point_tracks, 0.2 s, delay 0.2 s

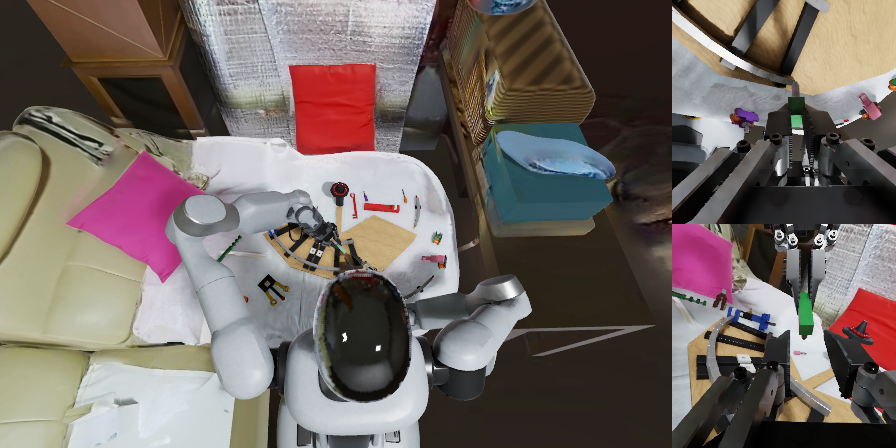R 48 122 1303, -64 -69 34, 73 -69 -2, 28. L 12 83 1307, 47 47 75, 72 -70 -1, 12. Camera 1396, -1 -47 -88
0: (370.5, 280.8, 1.262)
1: (344.2, 261.3, 1.303)
2: (353.6, 252.4, 1.303)
10: (323.5, 231.7, 1.217)
11: (342.4, 243.3, 1.306)
12: (336.3, 249.3, 1.307)

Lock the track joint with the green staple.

0: (367.7, 277.6, 1.266)
1: (341.6, 258.2, 1.307)
2: (350.9, 249.5, 1.306)
10: (323.5, 231.7, 1.217)
11: (341.3, 244.5, 1.306)
12: (337.5, 248.2, 1.306)
